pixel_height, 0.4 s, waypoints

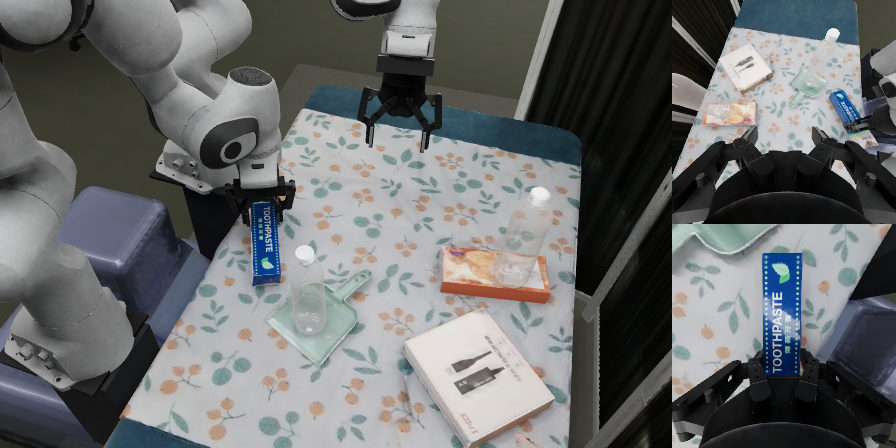R -146 847 794, -3 100 -2, -99 -4 -13, 51. L 110 660 795, -7 88 -47, -99 -1 15, 85. Camera 903, 0 74 68, 100 0 0

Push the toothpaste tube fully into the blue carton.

R262225035500502499499 L396146243500500500501
